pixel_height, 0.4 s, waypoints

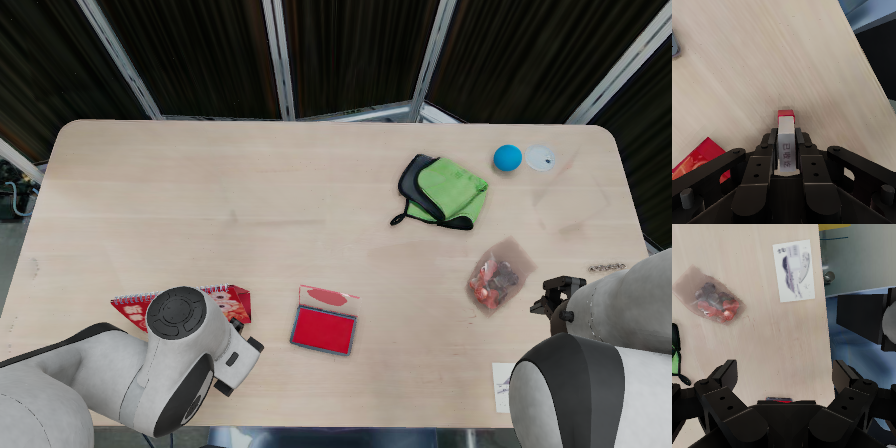R 276 575 66, 1 100 0, -17 0 -99, 85. L -206 840 71, -6 100 -8, -55 -10 -83, 14. Camera 891, 1 92 38, 100 -1 0

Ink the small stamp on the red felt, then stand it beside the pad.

L225356090500500500486
